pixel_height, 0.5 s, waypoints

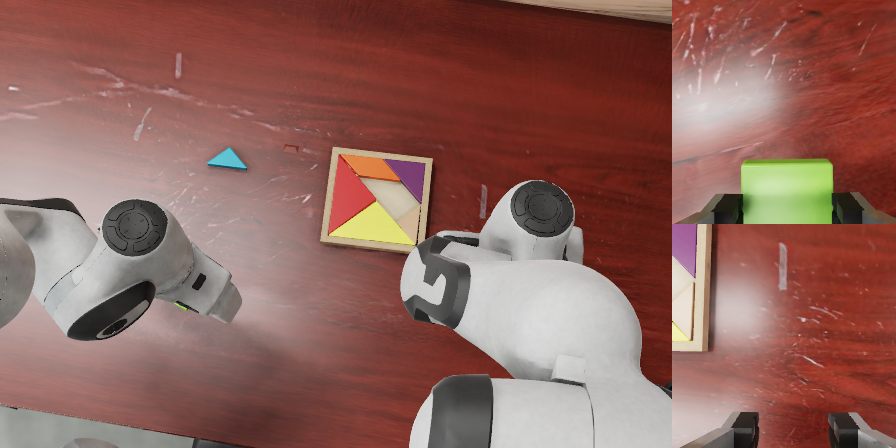R 225 1131 333, 0 100 5, 99 0 -11, 39. L -222 1148 313, 0 100 4, 87 2 -48, 47. Camera 1226, 0 94 33, 100 0 0

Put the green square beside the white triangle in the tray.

R519288101497500501502 L236258077501508496494
